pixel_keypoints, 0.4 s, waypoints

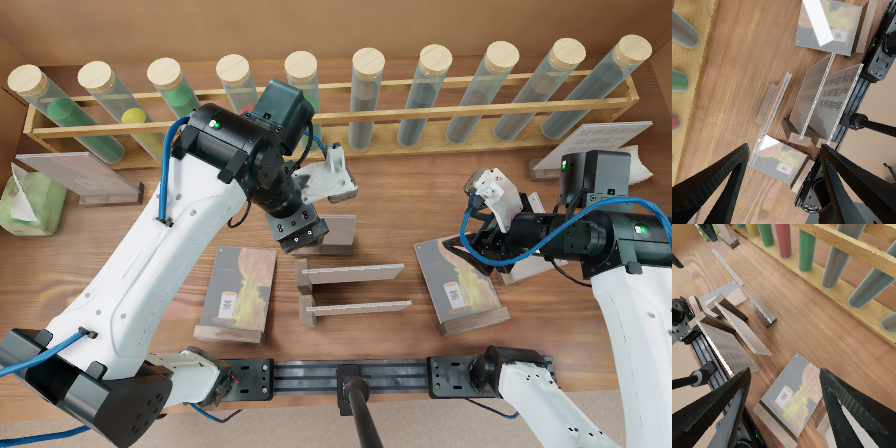R 200 8 583, -56 -5 83, 62 -68 38, 71. L -45 -6 578, 29 32 90, 38 83 -42, 72. Camera 786, 0 -31 -95

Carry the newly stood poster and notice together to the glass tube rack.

R785555439685539496737508461 L466428500475522517473437503
